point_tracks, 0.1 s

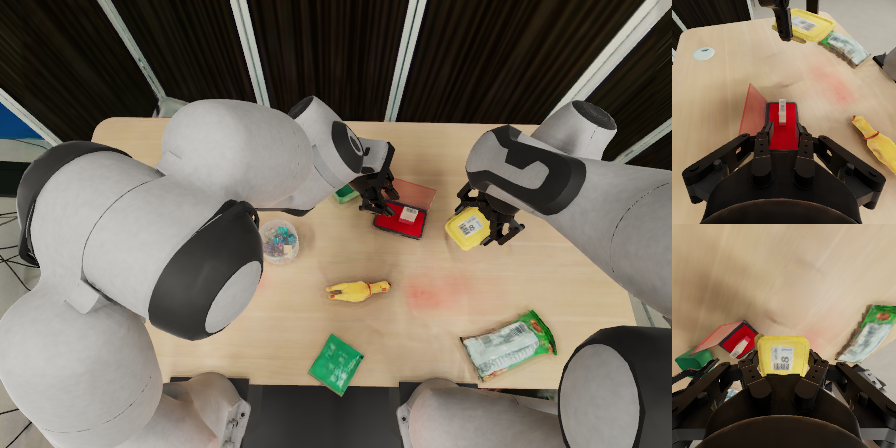R 294 4 810, -22 49 84, 56 77 -30, 72. L 128 -51 890, 60 48 64, -32 88 -36, 36. Camera 898, 1 -37 -93
0: (506.0, 195.1, 0.709)
1: (458.3, 209.7, 0.824)
2: (486.7, 242.8, 0.796)
10: (362.2, 173.9, 0.813)
11: (387.0, 212.8, 0.880)
12: (393.4, 192.6, 0.900)

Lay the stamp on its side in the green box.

0: (506.4, 194.7, 0.708)
1: (460.5, 211.4, 0.822)
2: (485.2, 240.3, 0.797)
10: (363.0, 174.4, 0.814)
11: (387.7, 213.2, 0.881)
12: (394.0, 193.0, 0.901)
